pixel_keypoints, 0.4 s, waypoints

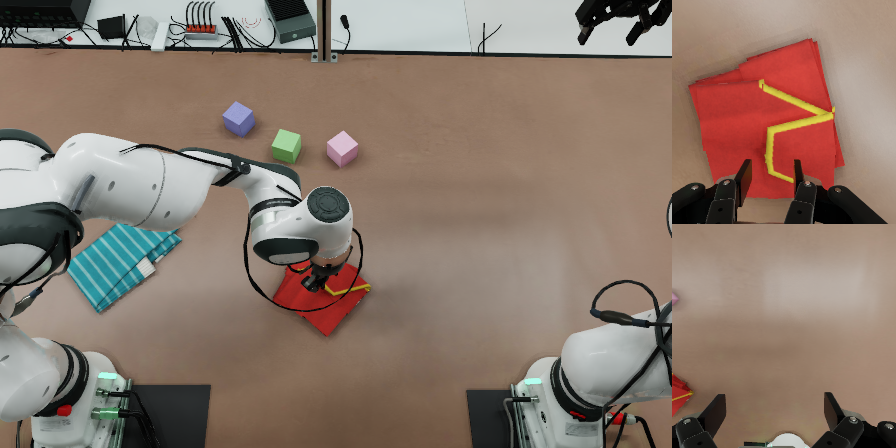R 489 -329 886, -6 51 86, 100 -1 7, 89. L -20 125 1114, -2 44 90, 69 -65 33, 42. Camera 1145, 2 -44 -90

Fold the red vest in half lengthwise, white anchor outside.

L490557507500570508479601506
